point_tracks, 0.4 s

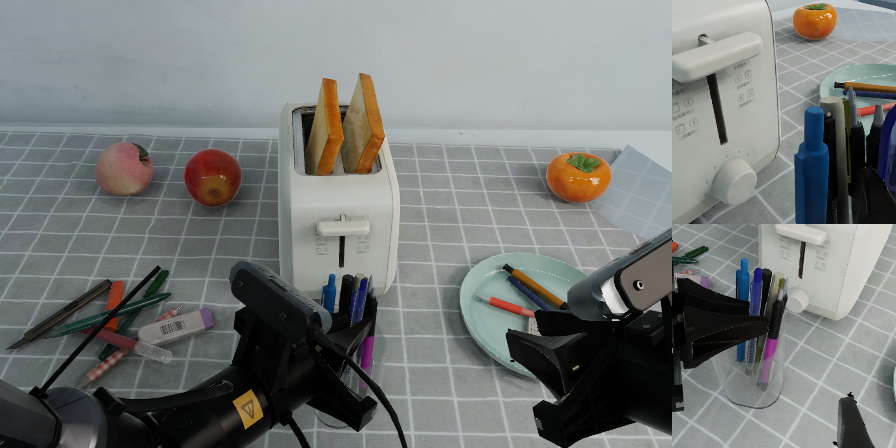R 147 82 406, -46 -8 88, 84 -36 41, 25. L 16 93 512, 64 -29 71, 74 46 -49, 8. Camera 525, 3 -74 -67
0: (714.1, 394.1, 0.300)
1: (516.7, 351.2, 0.397)
2: (559.8, 323.3, 0.416)
10: (255.6, 392.2, 0.427)
11: (365.5, 334.7, 0.505)
12: (342.0, 317.8, 0.519)

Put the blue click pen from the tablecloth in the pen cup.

0: (714.1, 393.8, 0.300)
1: (516.2, 351.3, 0.397)
2: (560.2, 322.9, 0.416)
10: (255.6, 392.2, 0.427)
11: (373.2, 340.2, 0.501)
12: (334.6, 312.6, 0.523)
